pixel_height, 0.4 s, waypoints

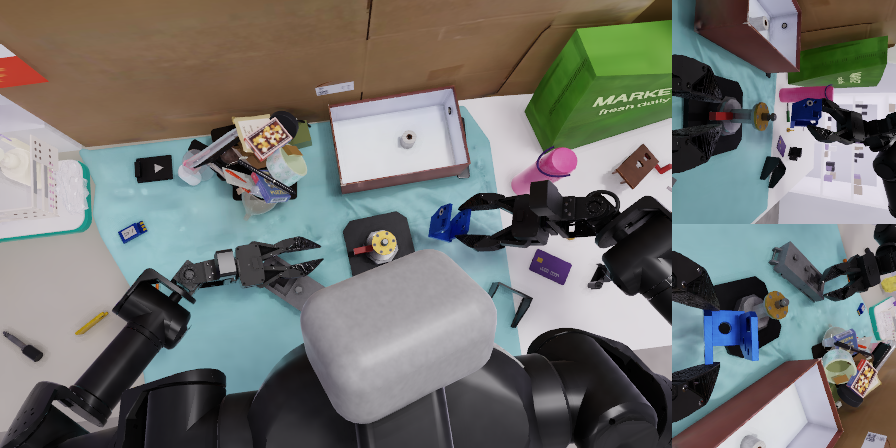R 248 961 156, -75 65 8, 19 10 98, 52. L -40 997 98, 95 25 20, 21 0 -98, 21. Camera 1116, 0 99 16, 100 0 0

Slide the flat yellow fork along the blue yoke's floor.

R425224176511446489459 L317254118500500500501
